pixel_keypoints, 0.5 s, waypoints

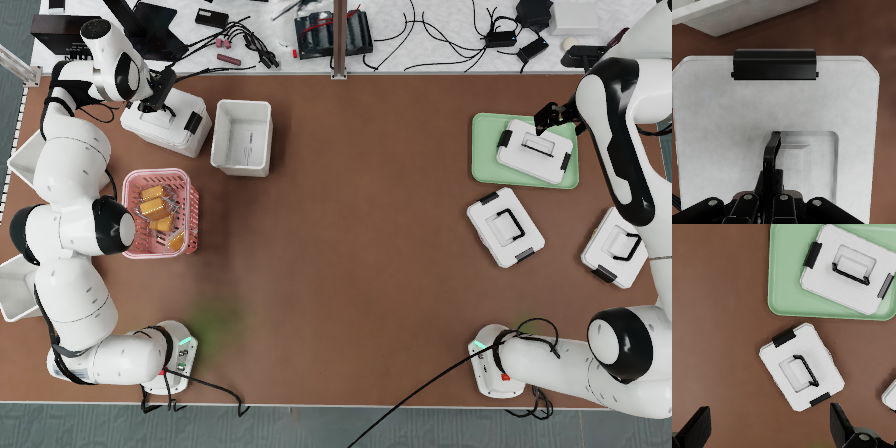R 514 -213 884, 1 27 96, 100 1 -1, 89. L -557 -376 1216, 0 23 97, -36 91 -21, 8. Camera 1302, 0 -19 -98

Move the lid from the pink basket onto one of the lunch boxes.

L310295501327331502329323500
